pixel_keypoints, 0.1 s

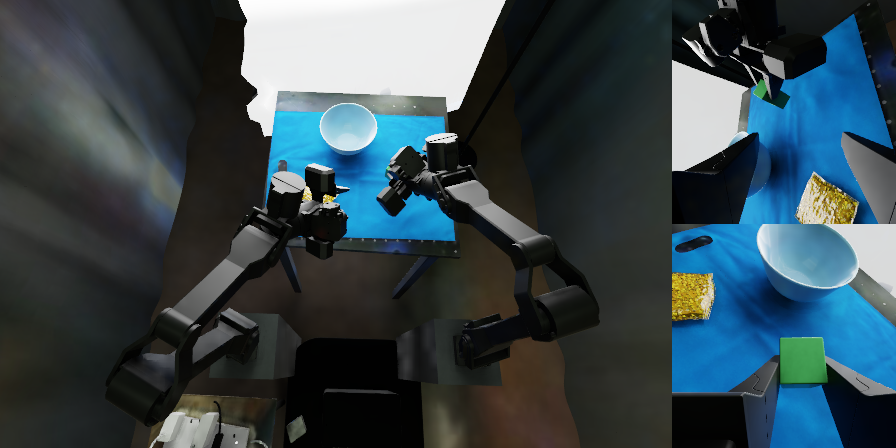R 139 -123 877, -43 -31 85, 68 -73 8, 24. L 16 -42 784, 70 -28 66, -3 91 41, 59. Camera 878, 1 -36 -93

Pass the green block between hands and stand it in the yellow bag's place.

R581465455541447451545436444 L465493500507497502508442498
